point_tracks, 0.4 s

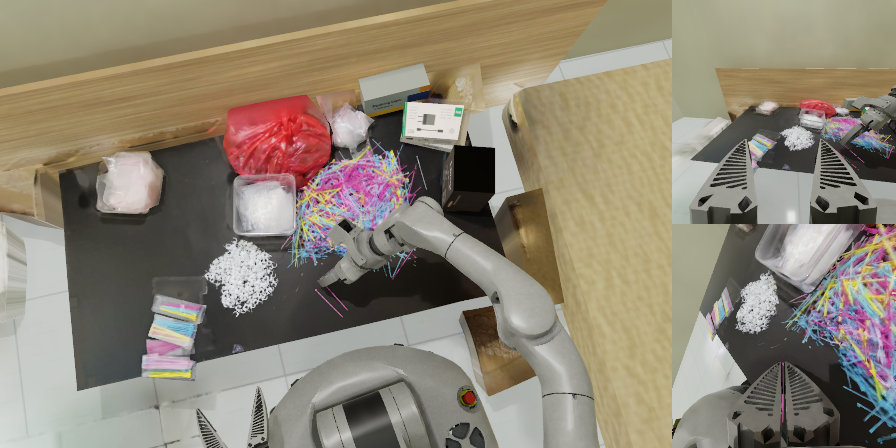R -31 144 1373, -52 42 74, 56 -49 67, 3. L -220 370 1122, -31 -76 57, 94 -32 8, 119. Camera 1416, 0 -23 -97
0: (349.3, 263.9, 1.284)
1: (321.1, 283.6, 1.365)
2: (326.4, 278.4, 1.381)
10: (241.8, 461.0, 1.053)
11: (261.6, 390.8, 1.128)
12: (197.2, 414.4, 1.116)

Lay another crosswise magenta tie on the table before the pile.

0: (353.0, 269.7, 1.308)
1: (324.2, 289.0, 1.388)
2: (328.8, 285.0, 1.402)
